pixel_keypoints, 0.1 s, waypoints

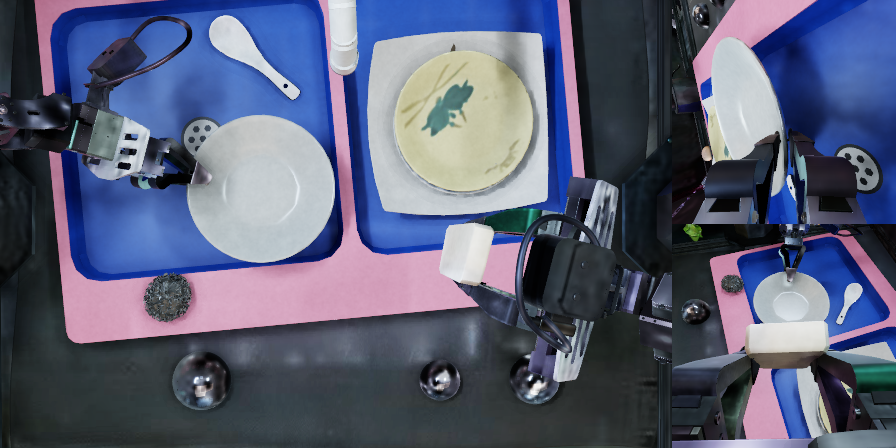R 111 25 571, -75 -18 63, 22 -97 -1, 35. L -155 -53 766, 74 18 64, -63 -12 76, 4. Camera 859, 1 1 -100

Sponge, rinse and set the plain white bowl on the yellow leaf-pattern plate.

R771588503627555503633520504 L273395453376444449385448451
